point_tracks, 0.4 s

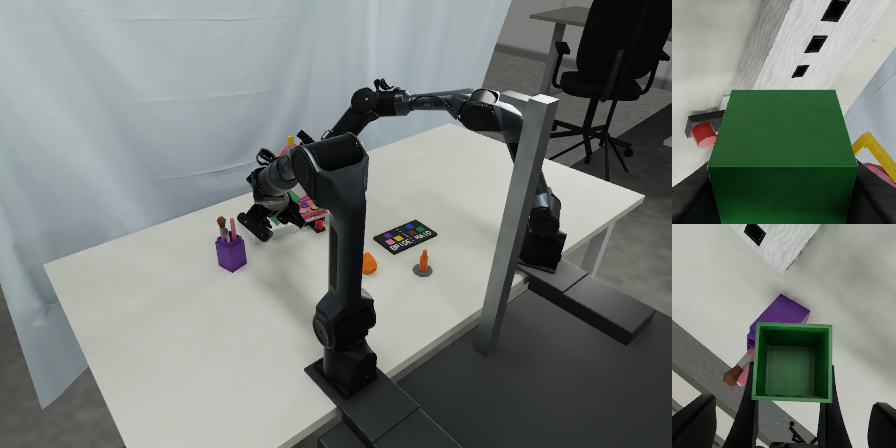R -71 -109 1149, -65 74 16, 74 67 -10, 69. L -134 -40 1139, -1 14 99, -74 -67 9, 48. Camera 722, 0 -84 -54
0: (339.1, 139.4, 1.130)
1: (292.7, 165.9, 1.154)
2: (320.2, 190.6, 1.145)
10: (273.3, 196.9, 1.020)
11: (268.8, 197.4, 1.142)
12: (289.8, 216.5, 1.136)

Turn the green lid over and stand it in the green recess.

0: (339.1, 139.3, 1.130)
1: (292.5, 165.8, 1.154)
2: (320.3, 190.7, 1.145)
10: (273.5, 197.2, 1.020)
11: (271.8, 199.2, 1.141)
12: (289.2, 214.8, 1.136)
